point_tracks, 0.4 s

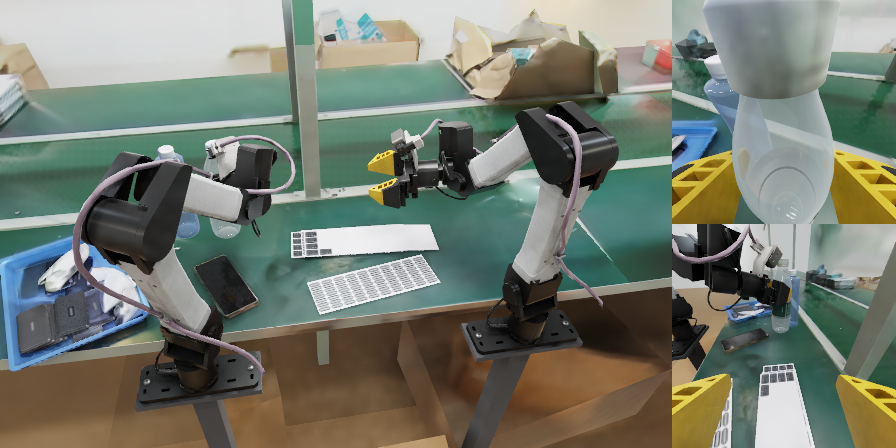R 81 -96 1008, -99 8 11, 3 -64 77, 87. L -248 -94 1009, -56 -29 78, 82 -32 47, 60. Camera 754, 0 -77 -64
0: (431.3, 173.3, 0.995)
1: (374.9, 193.5, 0.967)
2: (373.2, 164.8, 1.049)
10: (242.1, 193.2, 0.915)
11: (236.7, 174.6, 1.027)
12: (201.3, 184.9, 0.990)

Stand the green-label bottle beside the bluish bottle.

0: (431.2, 173.3, 0.995)
1: (374.9, 193.6, 0.967)
2: (373.2, 164.8, 1.049)
10: (237.1, 191.3, 0.935)
11: (223.3, 173.6, 1.039)
12: (194.7, 185.3, 1.003)
